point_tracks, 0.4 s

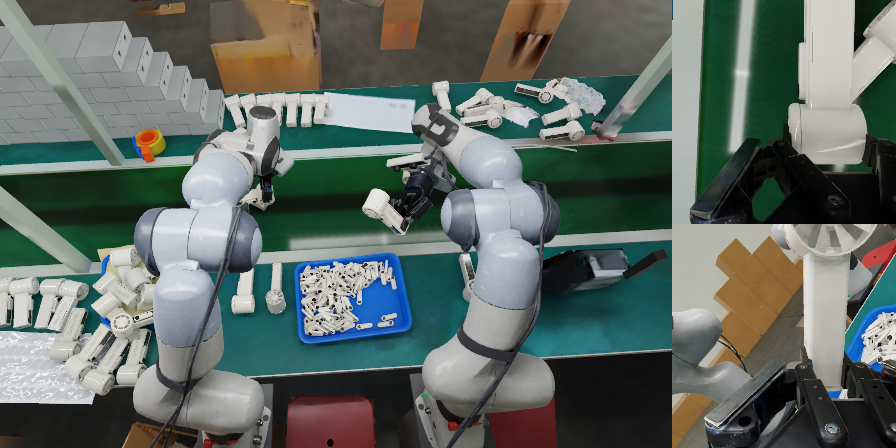R 175 6 1097, -45 82 -34, -60 0 80, 26. L -233 -102 1321, -13 55 83, -20 -83 52, 58. Camera 1192, -1 -52 -86
0: (416.6, 191.5, 1.138)
1: (406.0, 226.4, 1.079)
2: (393.7, 226.3, 1.116)
10: (264.8, 169.1, 1.222)
11: (264.1, 183.9, 1.342)
12: (266.7, 202.7, 1.301)

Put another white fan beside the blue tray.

0: (416.7, 191.5, 1.138)
1: (402.4, 226.4, 1.090)
2: (397.1, 226.3, 1.106)
10: (238.8, 202.1, 1.152)
11: (239.1, 224.0, 1.254)
12: (247.9, 230.5, 1.241)
